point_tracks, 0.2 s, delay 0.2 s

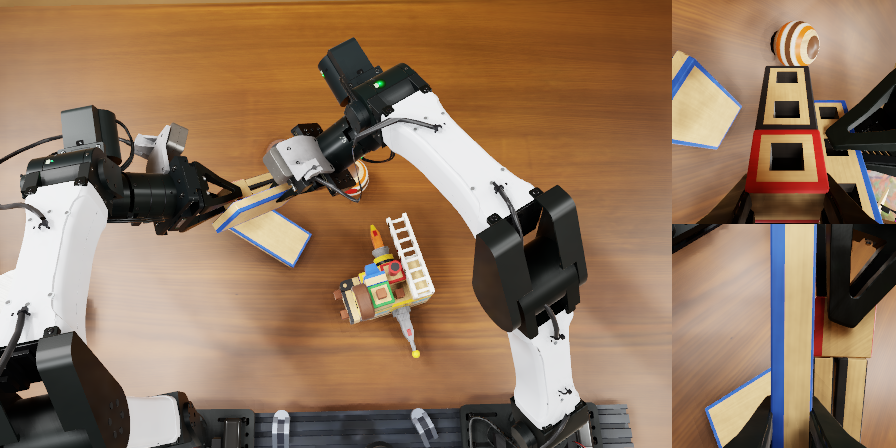R -77 -45 791, -75 50 43, -52 -85 8, 16. L -149 -36 780, 74 -3 67, 60 -43 -67, 31. Camera 903, 0 -31 -95
0: (346.3, 142.7, 0.739)
1: (287.6, 202.5, 0.789)
2: (274.3, 180.7, 0.792)
10: (142.3, 197.5, 0.699)
11: (236.0, 189.1, 0.763)
12: (218.5, 206.4, 0.797)

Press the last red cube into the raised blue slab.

0: (346.7, 143.7, 0.740)
1: (285.1, 198.9, 0.790)
2: (277.7, 186.6, 0.792)
10: (142.5, 202.2, 0.698)
11: (234.4, 195.0, 0.765)
12: (220.5, 208.9, 0.792)
